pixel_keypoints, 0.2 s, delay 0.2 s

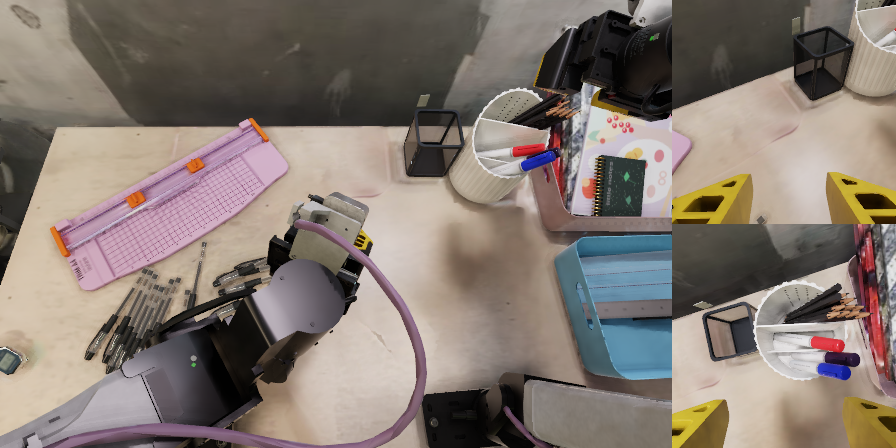R 274 -154 400, -5 -11 99, 96 27 7, 59. L 4 6 433, 38 -60 70, 90 42 -13, 38. Camera 571, 3 -39 -92

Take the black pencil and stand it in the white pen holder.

done
